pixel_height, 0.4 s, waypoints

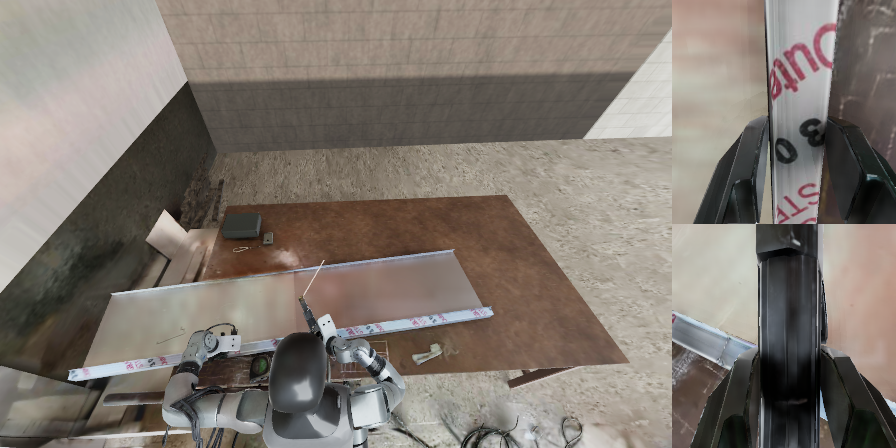R -79 953 314, -59 59 56, 79 27 55, 28. L -410 1013 262, 12 99 8, 12 6 -99, 30. Camera 1052, 0 75 66, 100 0 0

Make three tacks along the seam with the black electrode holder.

R319335089529526476472 L227352037500500498470
